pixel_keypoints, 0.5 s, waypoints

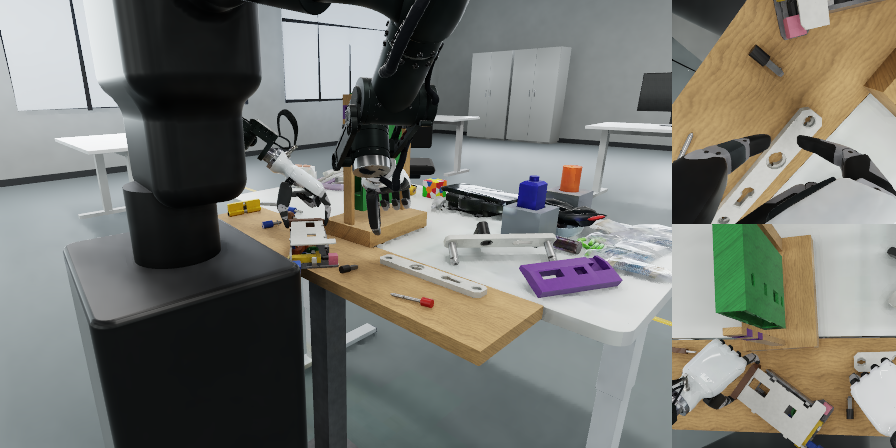R 79 10 822, 5 88 47, 13 -47 87, 21, tips -3 115 203, -4 157 209, -13 120 143, -34 125 145, -52 130 146. L -67 -4 1021, 5 100 4, 100 -5 8, 81, tips 10 85 207, 12 185 215, 20 120 144, 41 126 145, 59 131 145. Camera 348, -1 -95 -30

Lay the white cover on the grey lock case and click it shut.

R541419500541516497542499503t500500500i500500500 L469427502483501501461503504t500500500i500500500
